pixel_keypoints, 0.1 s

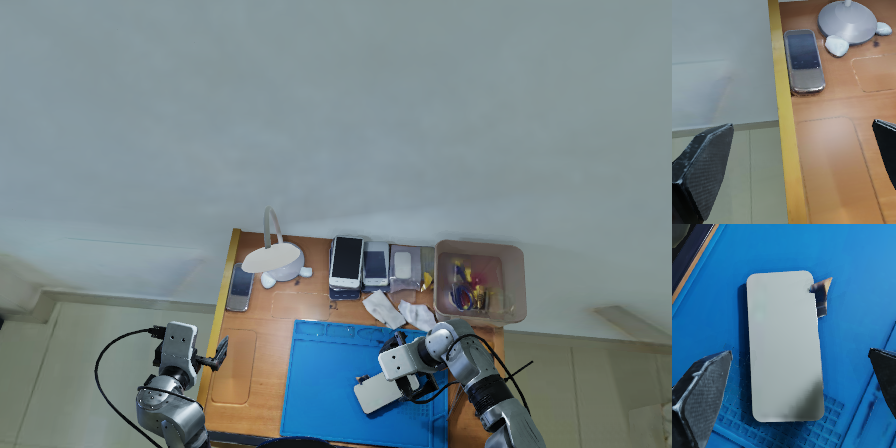R 106 285 963, -51 56 65, -36 -83 43, 82. L -247 209 951, 19 -43 88, 98 18 -12, 82. Camera 1044, -2 -44 -90

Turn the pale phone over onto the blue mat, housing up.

R591684504564763502539687501
